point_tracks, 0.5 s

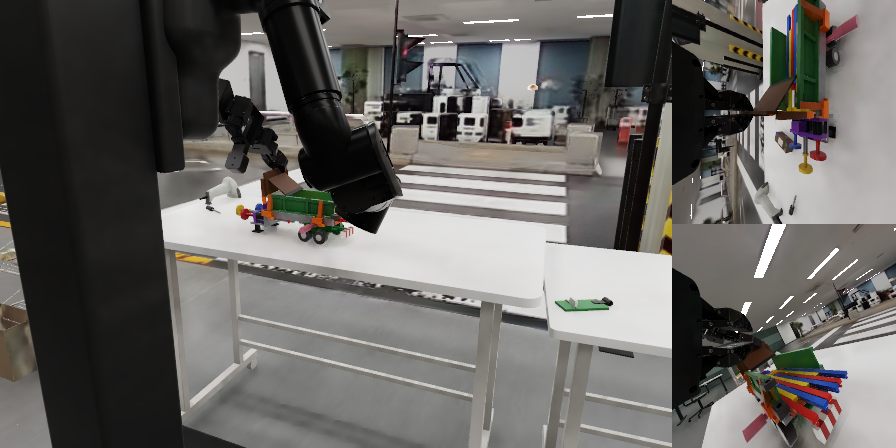R -49 -140 1284, -40 -22 89, -40 92 5, 19. L -162 -169 1421, 35 45 82, -89 -12 44, 5. Camera 412, 0 -96 -27
0: (335.9, 177.5, 1.178)
1: (320.7, 164.7, 1.283)
2: (314.9, 178.2, 1.285)
10: (262.2, 143.0, 1.323)
11: (277.8, 166.8, 1.427)
12: (284.8, 167.3, 1.416)

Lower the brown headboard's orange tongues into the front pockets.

0: (335.9, 177.3, 1.178)
1: (320.7, 164.5, 1.283)
2: (314.8, 178.3, 1.285)
10: (261.9, 145.8, 1.323)
11: (278.2, 169.5, 1.426)
12: (283.9, 169.9, 1.417)
